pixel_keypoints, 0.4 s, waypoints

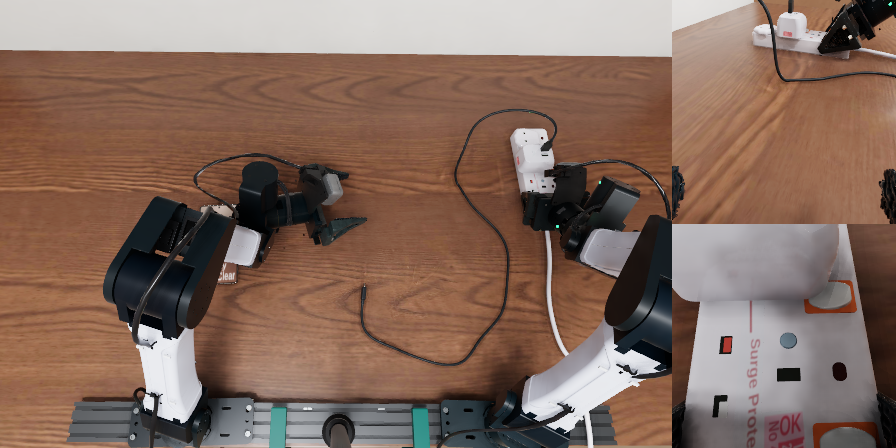R 419 -56 868, -2 -45 89, 100 -2 1, 69. L 26 -46 797, 94 -17 30, 28 89 -36, 93. Camera 802, 2 -36 -93

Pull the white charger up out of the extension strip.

R675522485628485483662476488 L452479500523504500505426500
